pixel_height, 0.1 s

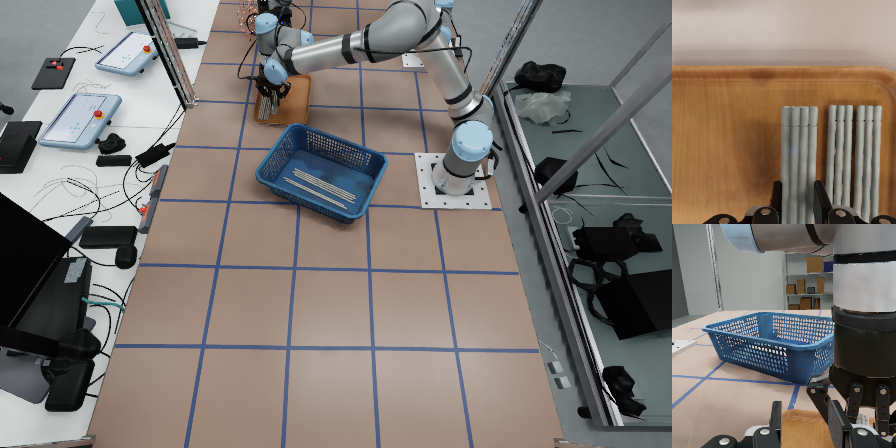R -148 866 1210, 21 14 -97, -98 5 -21, 35. L -204 981 1096, -1 100 -7, -100 0 5, 24. Camera 1024, 4 87 48, 100 -4 0

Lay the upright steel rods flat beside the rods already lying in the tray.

R289059158500500500501 L274105030500500500477
